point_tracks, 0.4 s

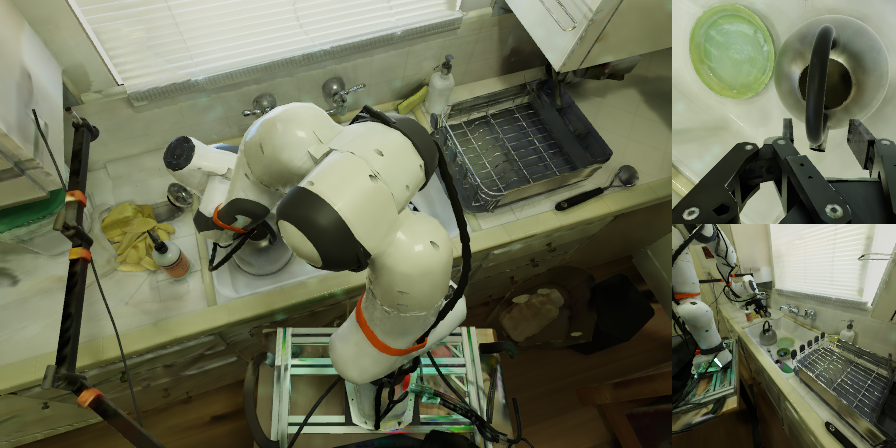R -237 -46 1112, 14 24 96, -57 82 -12, 48. Camera 1075, 0 -45 -89
0: (226.4, 192.1, 0.997)
1: (252.1, 195.7, 1.116)
2: (236.5, 217.1, 1.108)

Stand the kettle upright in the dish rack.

0: (236.8, 205.7, 1.043)
1: (259.5, 204.0, 1.163)
2: (244.7, 224.9, 1.159)
